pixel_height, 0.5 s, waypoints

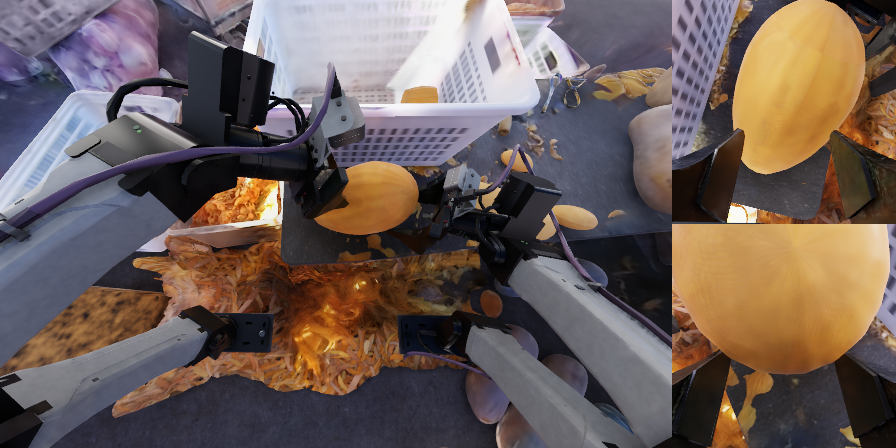R 135 429 172, -92 15 37, 38 5 92, 87. L 4 335 191, 82 53 20, 24 -1 -97, 75. Camera 564, 0 95 32, 100 0 0

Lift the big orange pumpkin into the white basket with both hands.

R400210143506497500499 L338182228500500500499
